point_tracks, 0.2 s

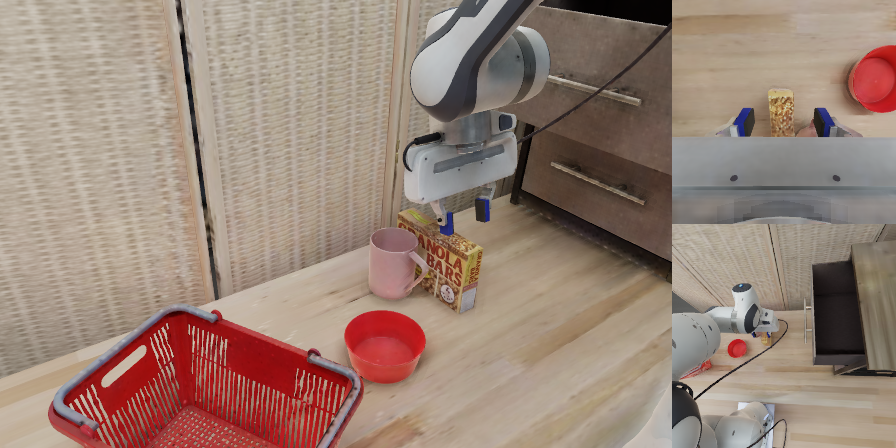R 199 -7 807, 13 94 31, -84 27 -47, 65. Camera 566, 1 -86 -51
0: (460.5, 142.6, 0.770)
1: (484.5, 212.3, 0.827)
2: (444.4, 227.1, 0.787)

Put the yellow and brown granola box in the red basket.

0: (461.1, 147.6, 0.778)
1: (484.6, 216.7, 0.834)
2: (446.3, 231.2, 0.794)
